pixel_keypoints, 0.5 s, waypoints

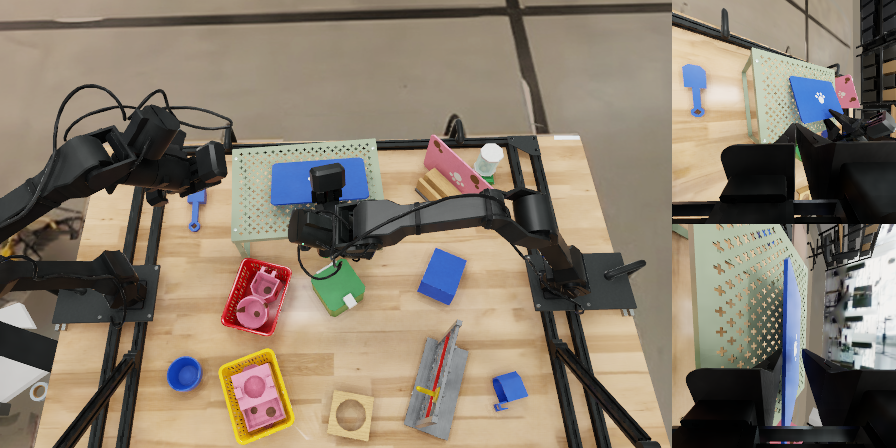R -32 -57 959, -32 -47 82, -6 -85 -52, 22. L -224 -80 887, 55 4 83, 81 -26 -52, 0. Camera 1020, -2 -43 -90

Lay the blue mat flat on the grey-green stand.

R504515516486487516485456513 L326424500384434500377439500
